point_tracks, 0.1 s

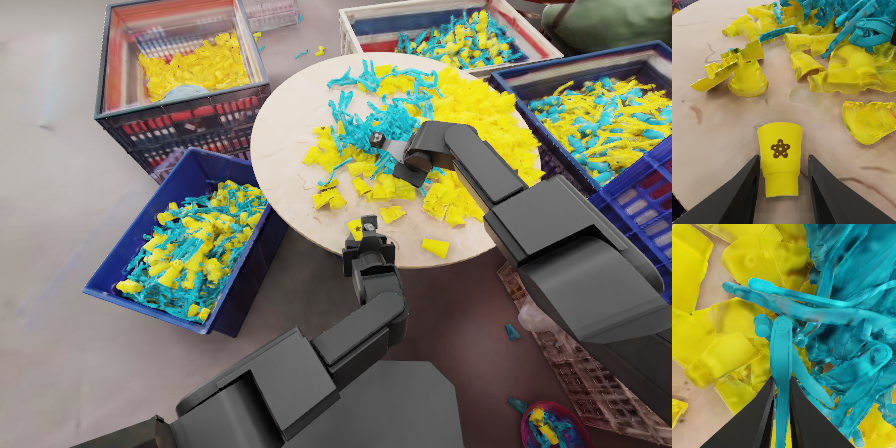R 166 -123 702, -1 12 99, 45 -89 11, 11. L 54 26 657, -13 -53 84, 99 -12 7, 37. Base. Camera 596, 0 -49 -87
0: (421.5, 153.8, 0.583)
1: (403.8, 177.5, 0.700)
2: (409.2, 166.2, 0.703)
10: (373.1, 272.0, 0.556)
11: (373.1, 234.2, 0.659)
12: (347.6, 237.4, 0.655)
base: (0.000, 0.000, 0.000)

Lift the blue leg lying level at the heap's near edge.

0: (421.5, 153.8, 0.583)
1: (404.8, 175.4, 0.701)
2: (408.4, 168.0, 0.703)
10: (372.8, 272.3, 0.556)
11: (364.3, 235.4, 0.658)
12: (355.4, 236.6, 0.656)
